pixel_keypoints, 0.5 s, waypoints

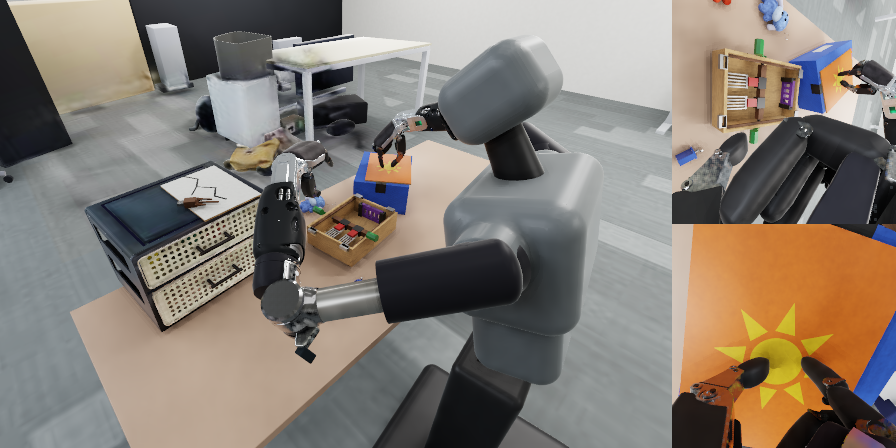R 179 -202 1226, -2 80 60, -99 5 -10, 26, tips 23 25 160, 9 59 150, -2 34 79, -16 33 80, -26 24 71. L -27 -105 819, 27 19 95, 38 -92 8, 61, tips -23 1 164, -11 76 149, 2 34 81, 17 33 81, 27 23 72. Camera 679, 0 -81 -59

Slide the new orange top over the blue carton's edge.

R559366500564414500548416500i500499500 L471405500496407500482458500t500501500i500499500m500500500
